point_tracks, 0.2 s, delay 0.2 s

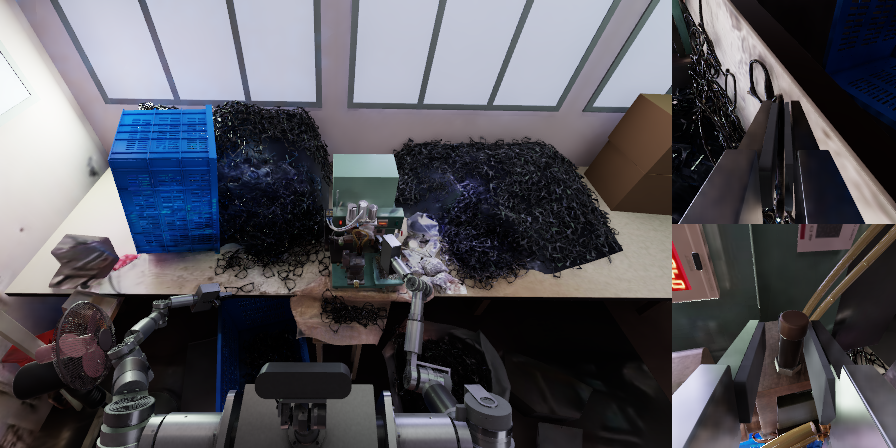R 190 72 1389, -32 -50 81, -1 85 53, 18. L -518 340 1494, 69 3 72, -52 71 47, 3. Camera 1362, 2 -69 -72
0: (390.6, 255.6, 1.292)
1: (378.7, 236.5, 1.379)
2: (378.1, 243.5, 1.399)
10: (204.0, 297.9, 1.407)
11: (227.9, 295.8, 1.499)
12: (229.6, 293.0, 1.488)

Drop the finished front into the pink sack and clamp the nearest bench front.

0: (390.5, 255.8, 1.292)
1: (378.9, 236.4, 1.377)
2: (378.1, 242.7, 1.397)
10: (203.5, 294.8, 1.388)
11: (227.9, 292.7, 1.480)
12: (229.4, 290.2, 1.470)
